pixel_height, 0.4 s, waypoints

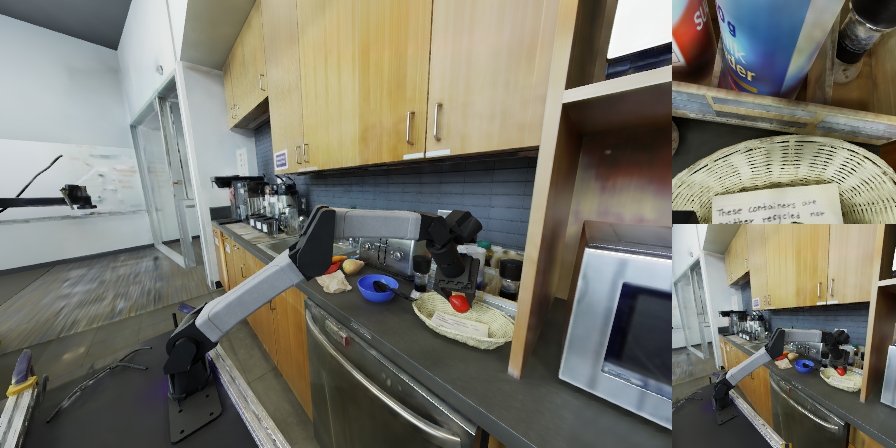R 311 312 499, 55 76 35, 70 -18 -69, 41. Camera 397, -1 19 98, 100 3 0

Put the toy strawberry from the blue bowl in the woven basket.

R460315048500501502485
